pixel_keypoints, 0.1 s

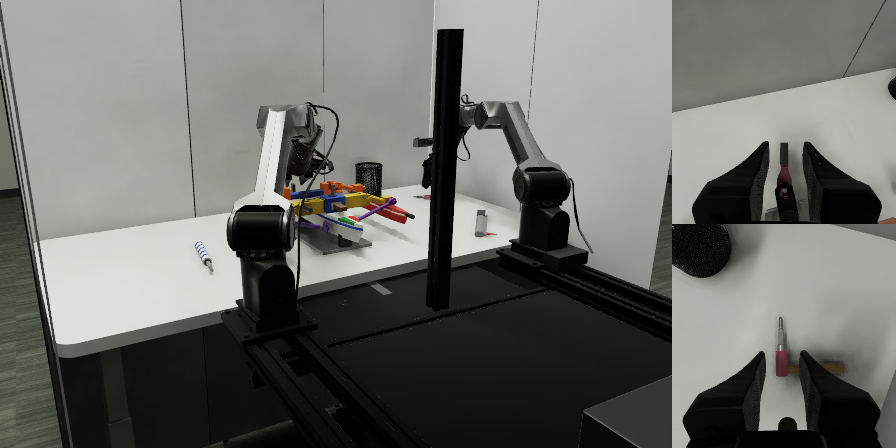R 278 -122 1758, -33 82 47, 66 -15 73, 28. L -111 -115 1554, -19 45 87, 96 -8 25, 28. Camera 453, -1 -96 -29

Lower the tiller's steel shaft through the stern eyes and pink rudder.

R608385499588439501596438498 L465396500468433501447435499
